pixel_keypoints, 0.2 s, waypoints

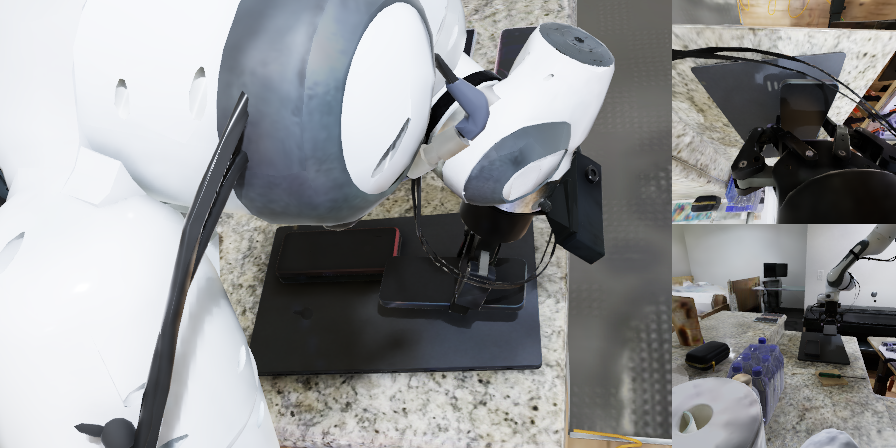R 149 69 907, -16 65 74, -21 71 -67, 74. Camera 789, -24 -68 -69

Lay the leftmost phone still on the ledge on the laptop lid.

R665531524635599506635653536
